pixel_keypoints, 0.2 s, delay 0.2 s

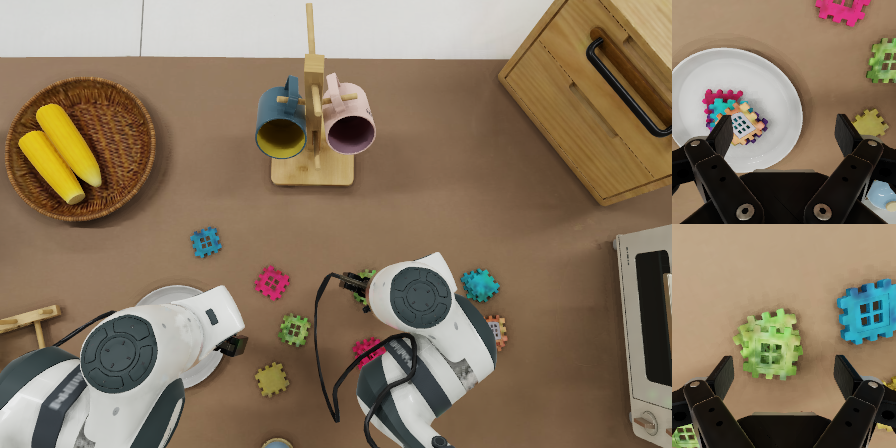R 78 128 866, -5 14 99, 94 33 0, 87. L -213 174 776, -3 16 99, 95 30 -2, 87. Camera 911, 1 -15 -99

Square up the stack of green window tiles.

R542598518508581517562619513 L352665500
